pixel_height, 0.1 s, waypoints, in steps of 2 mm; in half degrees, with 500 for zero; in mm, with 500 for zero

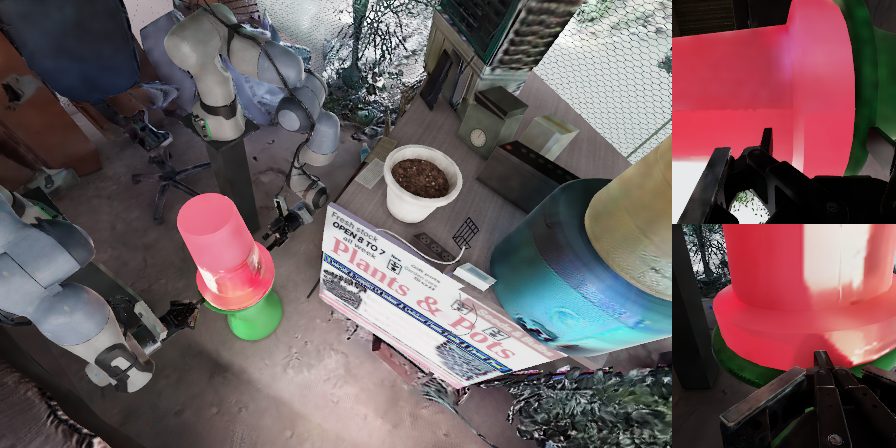R -366 1106 382, 64 19 74, 76 0 -66, 0. L -170 1084 610, -65 7 -76, 10 99 0, 84. Camera 1540, 8 83 55, 100 -10 0

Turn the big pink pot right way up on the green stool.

R205298221500500499500 L266245227501501500501
